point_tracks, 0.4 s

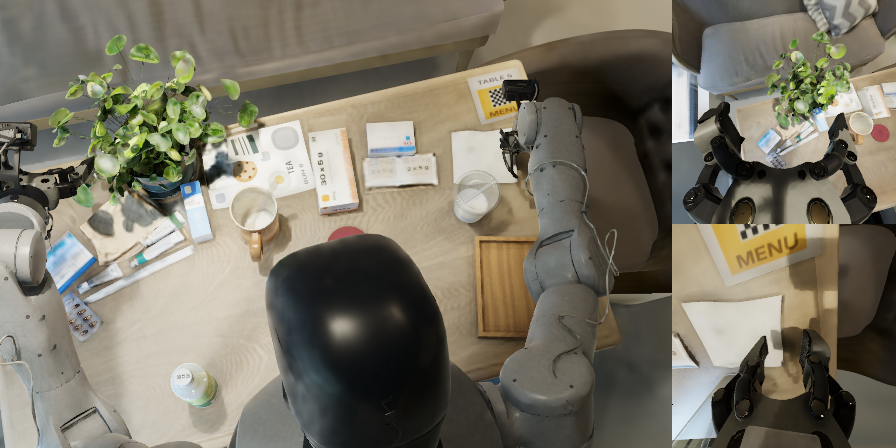R 376 -155 1718, -1 8 100, 100 -2 1, 45. L -451 -103 1320, -1 -61 80, 100 1 3, 121. Camera 1607, 0 -30 -95
0: (533.2, 137.9, 1.598)
1: (503.3, 148.9, 1.717)
2: (534.8, 148.2, 1.718)
10: (29.3, 203.2, 1.224)
11: (95.2, 159.2, 1.322)
12: (5.4, 158.1, 1.318)

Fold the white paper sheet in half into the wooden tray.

0: (531.6, 139.9, 1.606)
1: (502.2, 150.7, 1.726)
2: (533.0, 150.0, 1.726)
